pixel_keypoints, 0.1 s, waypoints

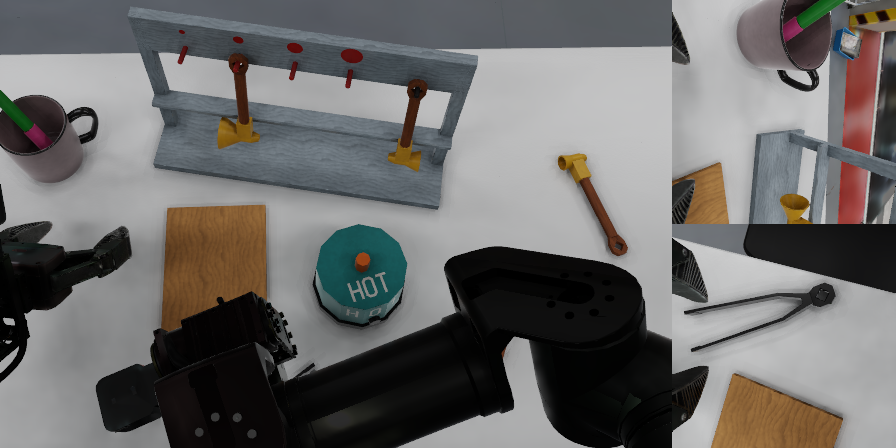R -62 182 803, 13 36 93, -35 -86 38, 61. L -298 -1 878, 21 -40 89, 98 5 -21, 95. Camera 865, 3 -41 -91

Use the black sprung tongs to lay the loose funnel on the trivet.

R406747489447814493419721489
